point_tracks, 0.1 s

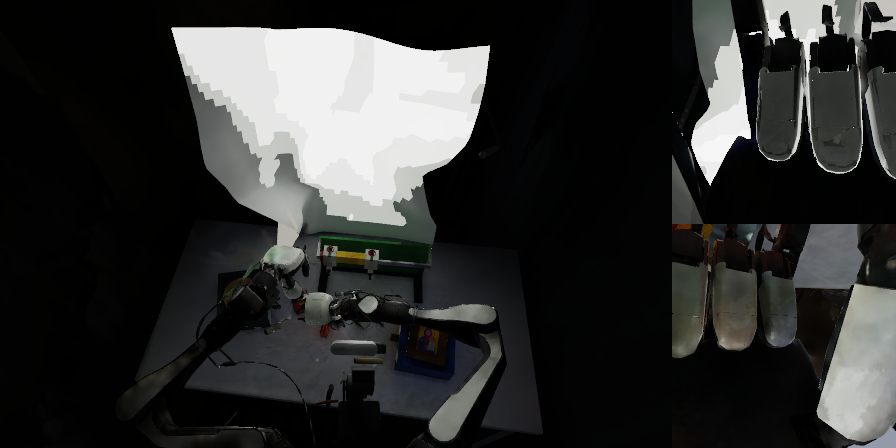R -36 306 1275, -9 83 56, 97 21 -15, 37, tips 44 102 69, 47 40 77, 26 76 7, 41 75 -8, 54 72 -21. L -87 160 1104, 79 41 45, 11 -83 55, 44, tips 45 -105 69, 44 -35 72, 25 -71 7, 30 -78 -18, 50 -69 -22. Camera 1288, -2 -56 -83
0: (327.5, 294.5, 1.208)
1: (315.7, 320.6, 1.279)
2: (333.4, 325.0, 1.271)
3: (0.044, 0.102, 0.069)
4: (0.047, 0.040, 0.077)
5: (0.026, 0.076, 0.007)
6: (0.041, 0.075, -0.008)
7: (0.054, 0.072, -0.021)
10: (264.7, 267.8, 1.049)
11: (305.4, 273.2, 1.122)
12: (301.8, 294.7, 1.086)
13: (0.045, -0.105, 0.069)
14: (0.044, -0.035, 0.072)
15: (0.025, -0.071, 0.007)
16: (0.030, -0.078, -0.018)
17: (0.050, -0.069, -0.022)

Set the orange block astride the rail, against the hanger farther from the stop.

0: (327.5, 295.4, 1.214)
1: (316.3, 321.3, 1.285)
2: (333.0, 325.5, 1.276)
3: (0.044, 0.103, 0.070)
4: (0.047, 0.039, 0.077)
10: (264.6, 267.8, 1.050)
11: (305.5, 272.2, 1.123)
12: (301.6, 295.7, 1.085)
13: (0.045, -0.104, 0.069)
14: (0.044, -0.036, 0.072)
